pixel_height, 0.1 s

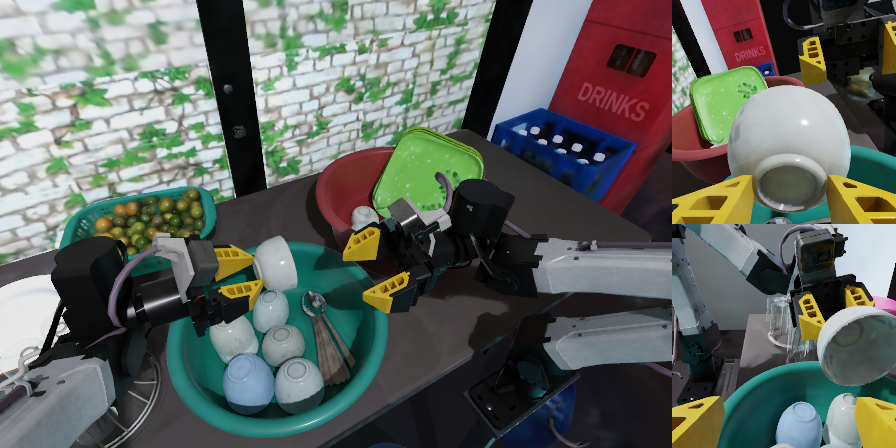R 34 379 319, -93 -1 -37, -37 -4 93, 66. L -121 386 325, 88 7 47, 45 22 -87, 36. Camera 651, 0 67 74, 100 0 0

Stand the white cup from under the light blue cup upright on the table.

R361276264495498496501 L284286260479503481464
